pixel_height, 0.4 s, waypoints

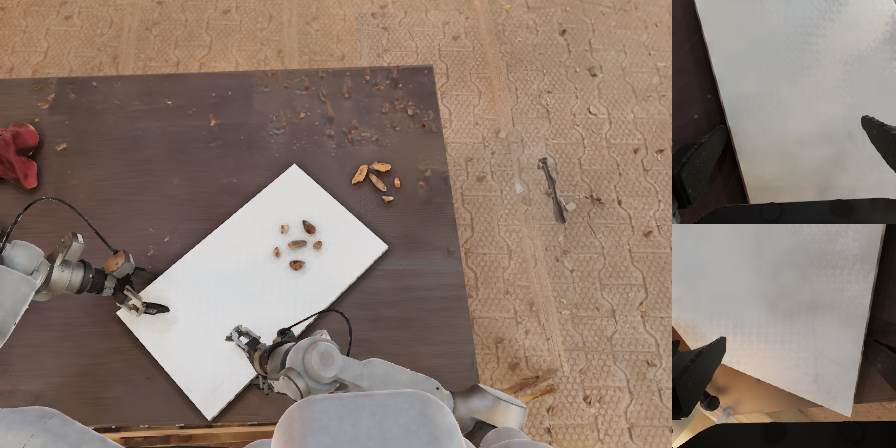R -197 1140 216, -58 80 15, 48 48 -73, 100. L -369 1144 359, 68 73 4, 45 -38 -81, 100. Camera 1174, 0 91 42, 100 -1 0

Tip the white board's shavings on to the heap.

R235342093498503511500 L166289079488503507500
